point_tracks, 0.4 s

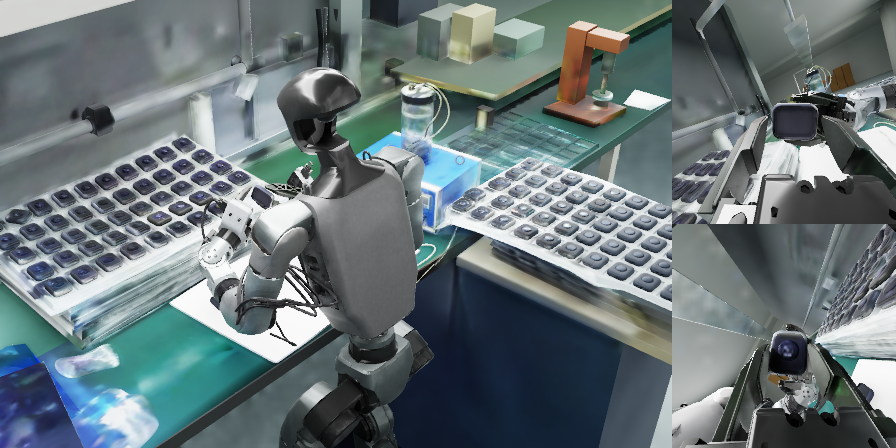R -145 -58 1724, -89 -20 -42, -44 62 65, 42. L -152 -51 1713, 53 -71 46, 83 54 -13, 59. Camera 1084, 0 -84 -54
0: (317.8, 208.0, 1.774)
1: (271.5, 186.4, 1.704)
2: (259.8, 205.5, 1.744)
10: (227.0, 241.2, 1.659)
11: (277.5, 209.2, 1.708)
12: (245.8, 188.7, 1.719)

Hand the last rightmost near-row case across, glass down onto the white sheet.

0: (317.8, 208.1, 1.774)
1: (270.2, 188.6, 1.708)
2: (261.2, 203.5, 1.740)
10: (226.9, 241.0, 1.660)
11: (272.7, 205.9, 1.711)
12: (250.4, 191.5, 1.718)
